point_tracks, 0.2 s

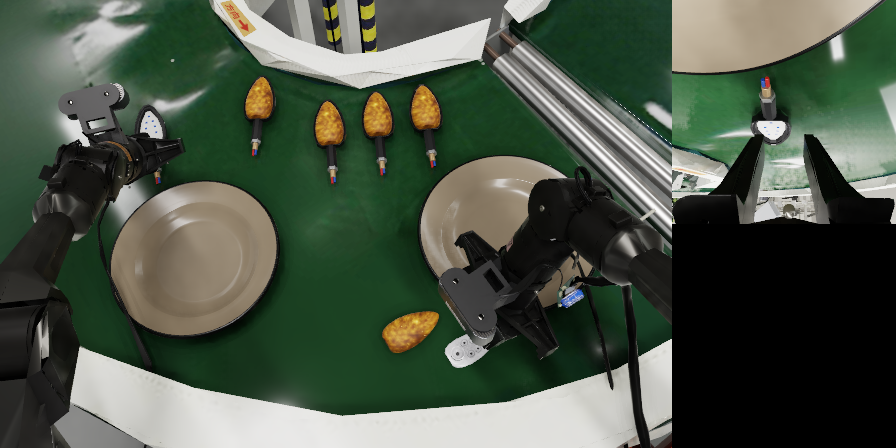R 172 123 835, -24 60 76, 47 76 -45, 45. L -288 -100 982, -8 -19 98, -97 26 -3, 31. Camera 856, -10 -46 -88
0: (521.4, 270.7, 0.743)
1: (462.6, 303.0, 0.849)
2: (492.8, 347.2, 0.820)
10: (115.5, 163.4, 0.865)
11: (117.6, 159.0, 0.981)
12: (152.1, 150.0, 0.983)

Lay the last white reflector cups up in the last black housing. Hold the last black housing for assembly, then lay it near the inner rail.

0: (515.9, 271.6, 0.742)
1: (453.7, 304.3, 0.846)
2: (483.3, 349.9, 0.816)
10: (115.4, 163.4, 0.865)
11: (117.9, 158.9, 0.981)
12: (151.7, 150.0, 0.983)
